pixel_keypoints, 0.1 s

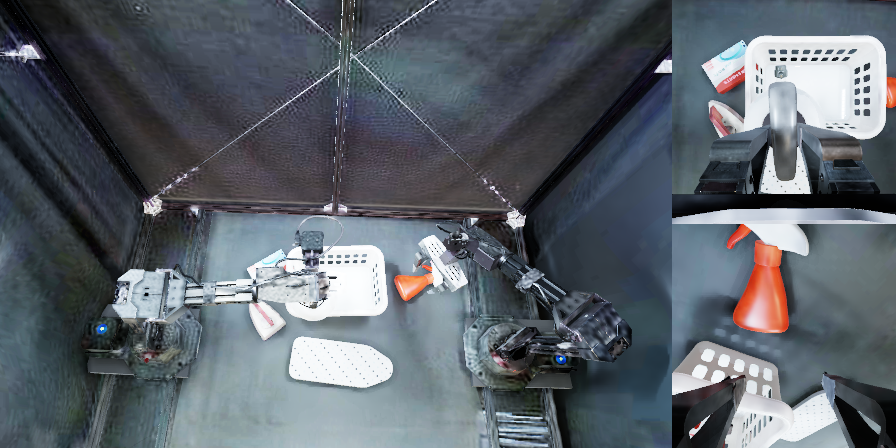R 239 151 1161, -33 56 76, 49 79 -37, 62. L -56 141 1016, -3 7 100, 100 -2 3, 18. Camera 1245, 3 -44 -90

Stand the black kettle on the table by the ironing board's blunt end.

R611550500 L451628487456619488448621487
